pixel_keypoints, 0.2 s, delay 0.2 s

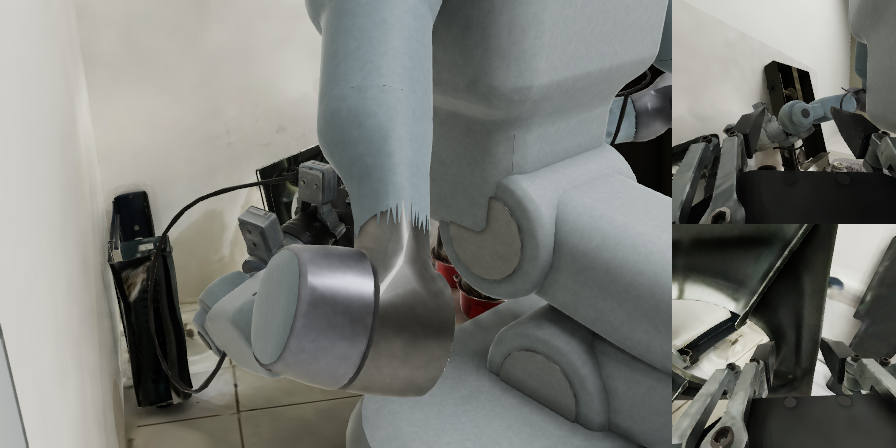R 0 -54 1317, -71 29 64, 55 -33 76, 45. L 56 -87 954, 56 -64 52, 80 25 -55, 69. Camera 762, 0 -91 -42

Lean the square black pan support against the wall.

R525461523487488552494484523 L491488500572414499514394501
